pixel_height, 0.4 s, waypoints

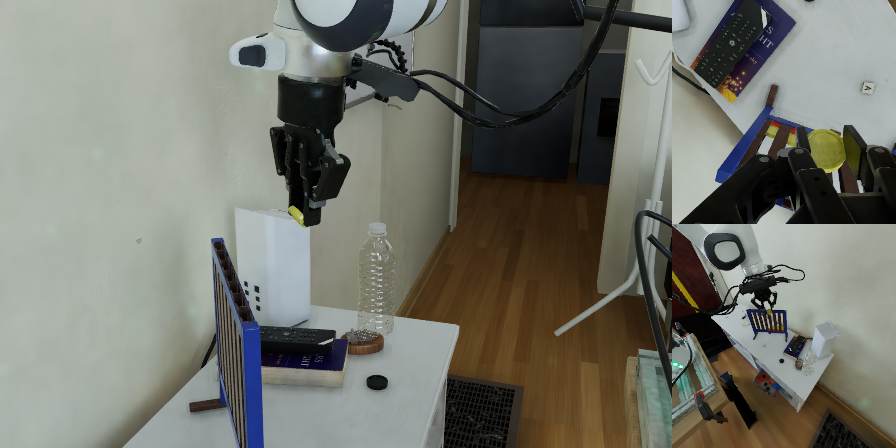R -38 225 771, -7 99 15, 56 16 -81, 31. Camera 524, 0 30 95, 100 0 0

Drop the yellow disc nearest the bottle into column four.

R267222299476516528469
